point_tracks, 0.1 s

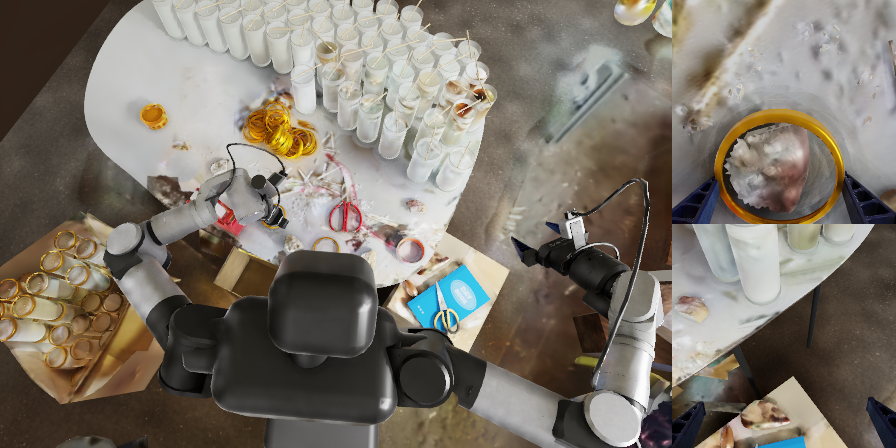R 497 19 971, -33 -49 81, 92 -36 15, 103. L -194 -22 1160, 11 12 99, 86 49 -16, 77. Camera 1110, 1 -33 -94
0: (570.3, 258.3, 0.874)
1: (510.9, 240.5, 0.962)
2: (551.8, 222.9, 0.980)
10: (260.0, 210.5, 1.041)
11: (285.6, 224.6, 1.152)
12: (259.1, 209.1, 1.167)

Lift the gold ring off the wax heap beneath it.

10: (259.6, 209.6, 1.032)
11: (283.5, 222.9, 1.143)
12: (260.6, 209.5, 1.157)
